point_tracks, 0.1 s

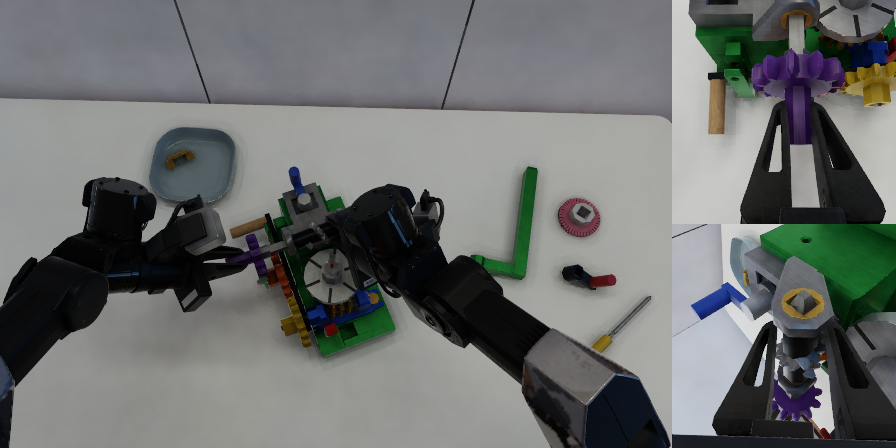R 0 8 813, -48 -26 84, 25 88 41, 31. L -131 47 796, 73 -2 69, 35 87 -35, 16. Camera 894, 0 -38 -93
0: (385.7, 257.5, 0.713)
1: (331.2, 213.1, 0.803)
2: (340.9, 246.5, 0.824)
10: (148.6, 266.4, 0.714)
11: (239.4, 272.7, 0.789)
12: (231.3, 248.1, 0.802)

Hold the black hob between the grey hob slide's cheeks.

0: (393.6, 261.4, 0.698)
1: (337.1, 215.6, 0.788)
2: (346.9, 249.9, 0.809)
10: (148.6, 266.3, 0.713)
11: (237.6, 267.2, 0.792)
12: (233.0, 253.5, 0.799)
